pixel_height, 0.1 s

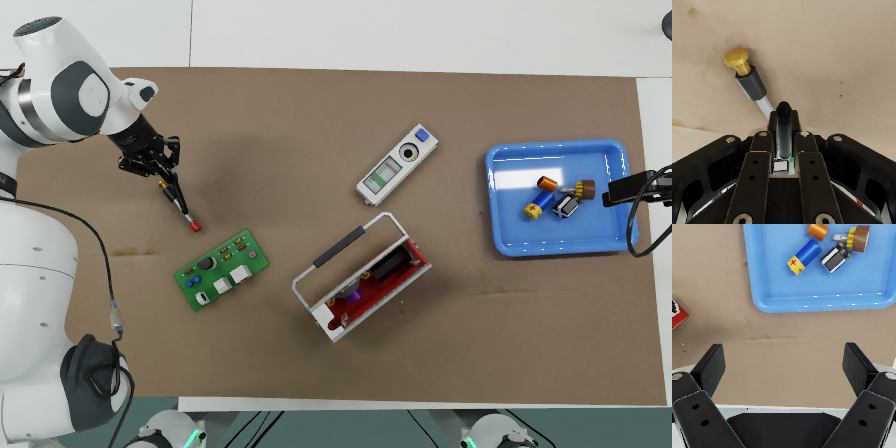R 438 530 94, -2 100 -6, 100 2 0, 87. L -371 786 195, 17 89 -43, 93 0 37, 13. Camera 867, 0 99 11, 100 0 0

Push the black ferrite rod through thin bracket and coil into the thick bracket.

R634201336500500500501 L170177081499498500487
